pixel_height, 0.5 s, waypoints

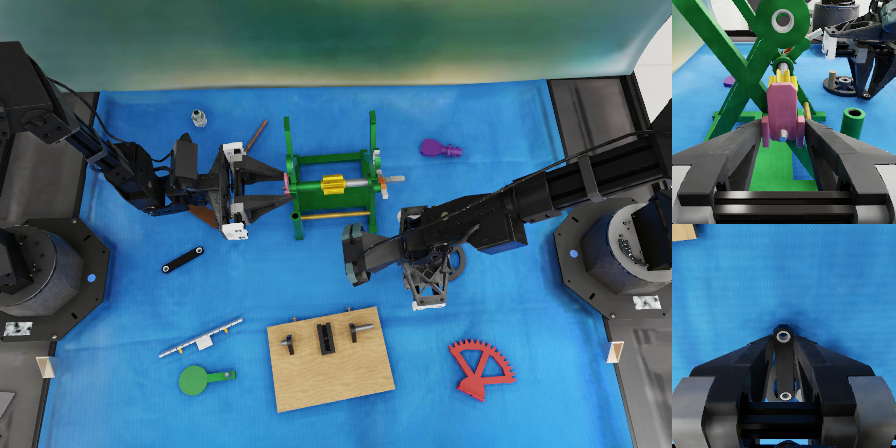R 131 751 204, 1 100 2, -11 -2 99, 13. L -84 681 326, 100 -1 8, 8 0 -100, 30. Camera 771, 0 93 36, 100 0 0

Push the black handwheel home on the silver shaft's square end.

R417268041501500500487 L282187089500501500493
